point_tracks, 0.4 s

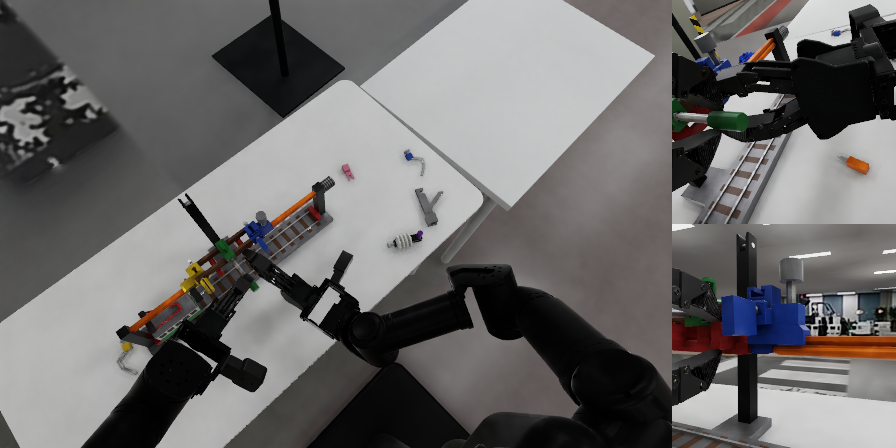R -201 75 949, -82 -52 22, -1 41 91, 27. L -197 127 897, 24 -44 86, -56 66 50, 17. Camera 1053, 0 -39 -92
0: (290.2, 285.7, 0.922)
1: (246.5, 253.3, 0.928)
2: (250.3, 260.1, 0.970)
10: (218.3, 318.0, 0.793)
11: (241.3, 287.4, 0.906)
12: (249.0, 277.5, 0.888)

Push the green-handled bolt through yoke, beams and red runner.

0: (290.2, 285.7, 0.922)
1: (247.6, 255.3, 0.940)
2: (249.2, 258.2, 0.958)
10: (214.5, 311.8, 0.789)
11: (238.3, 279.9, 0.898)
12: (242.2, 274.0, 0.889)
